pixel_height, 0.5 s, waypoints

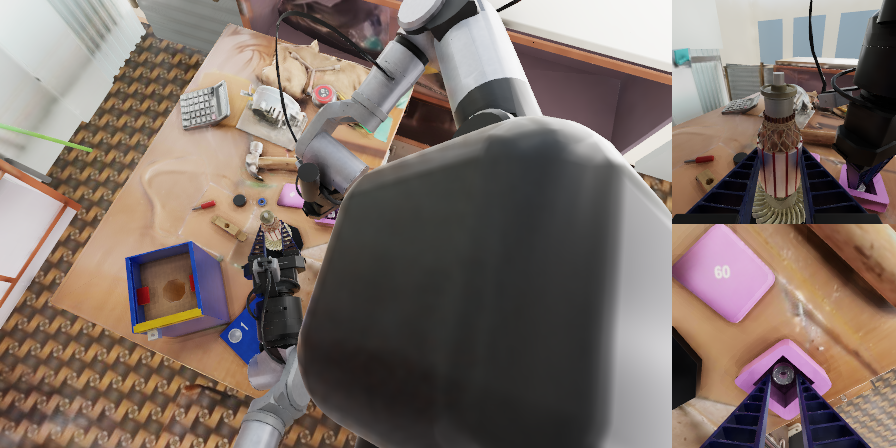R -13 865 323, -6 99 8, 82 0 57, 28. L -134 752 250, -14 0 99, 99 -1 14, 38. Camera 889, 0 95 32, 100 0 0

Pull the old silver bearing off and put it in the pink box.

R331207055500500500499 L272226137500500500462
